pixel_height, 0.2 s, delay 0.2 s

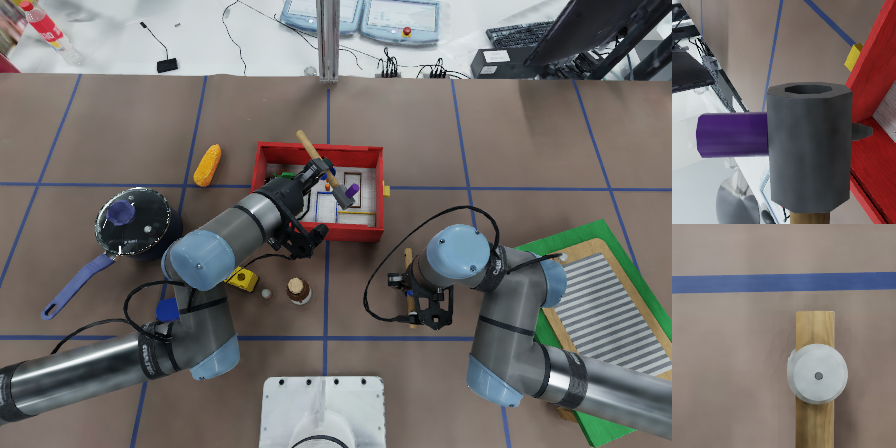R 184 741 128, 0 100 0, -100 0 2, 23. L -19 547 328, 51 43 74, -50 85 -15, 23. Camera 788, 1 93 36, 100 -1 0

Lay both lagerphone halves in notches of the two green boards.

R410287047500500500477 L310175137479535580477
